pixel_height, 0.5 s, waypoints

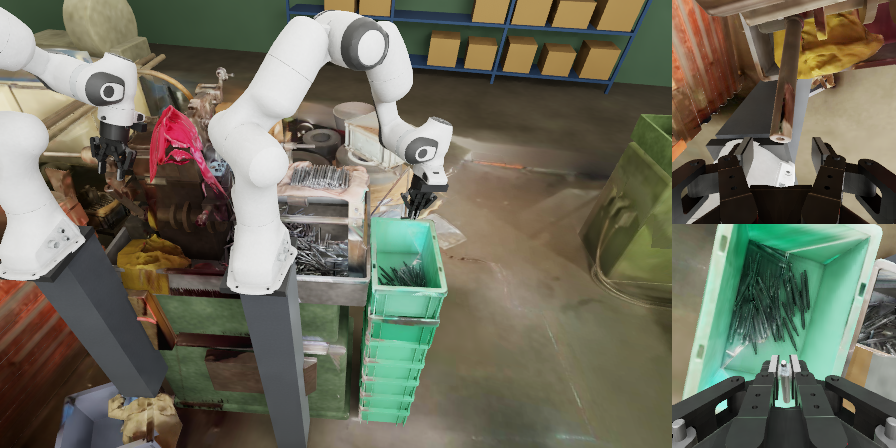R 272 836 1021, -13 98 -13, -97 -16 -20, 9. L -668 637 969, -29 91 -29, 94 21 -27, 50. Camera 1117, 0 65 76, 100 -1 0

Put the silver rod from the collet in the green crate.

R412253144508535502491 L111172480500500500500
